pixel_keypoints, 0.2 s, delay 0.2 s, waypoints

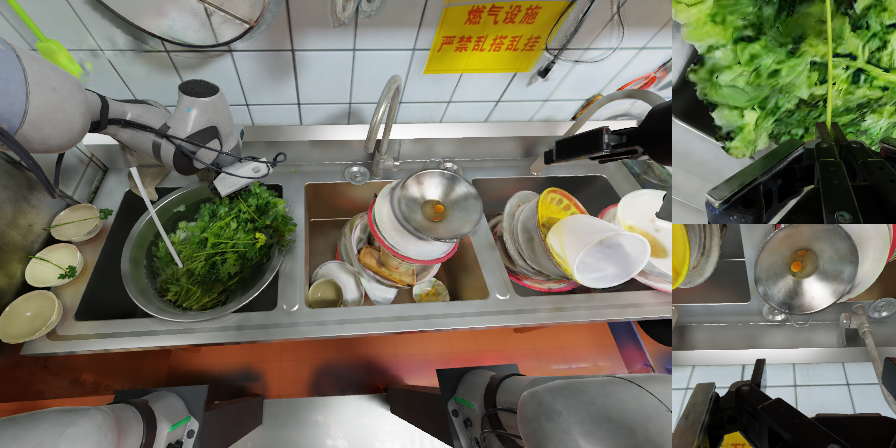R 375 -104 423, -7 -2 100, -100 4 -7, 88. L -291 -86 790, -11 48 87, -77 51 -38, 5. Camera 937, 3 -50 -87

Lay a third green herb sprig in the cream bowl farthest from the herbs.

L393415494400457496404454492
